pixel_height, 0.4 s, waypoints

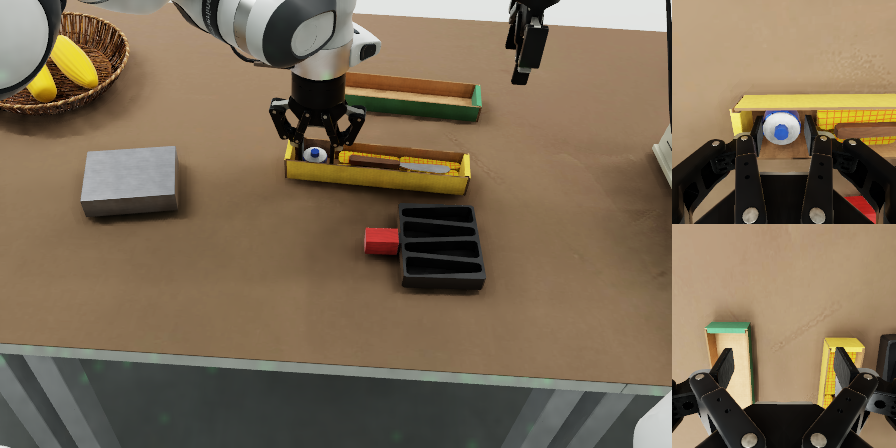R 288 567 824, 2 100 -1, -8 -1 -100, 87. L 0 691 755, 0 100 0, 99 0 -10, 45. Camera 721, 3 75 66, 100 -4 0

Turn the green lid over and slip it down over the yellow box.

R474061130500501501501 L318140056500500501501
